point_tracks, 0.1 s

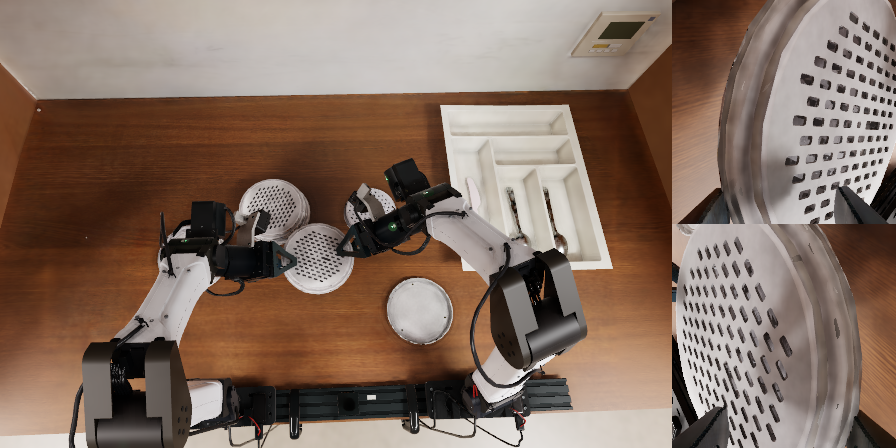R 25 51 853, -74 39 55, 56 -10 83, 47. L -102 79 843, 72 10 69, 70 -21 -69, 42. Camera 931, 2 -36 -93
0: (396.7, 225.9, 0.788)
1: (339.5, 251.3, 0.826)
2: (356.9, 246.5, 0.881)
10: (232.5, 260.8, 0.760)
11: (294.9, 261.1, 0.822)
12: (276.0, 265.5, 0.864)

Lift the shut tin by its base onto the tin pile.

0: (381.1, 208.0, 0.775)
1: (322.2, 234.5, 0.805)
2: (338.6, 230.7, 0.862)
10: (219.8, 240.6, 0.755)
11: (284.9, 241.5, 0.810)
12: (267.8, 244.9, 0.856)
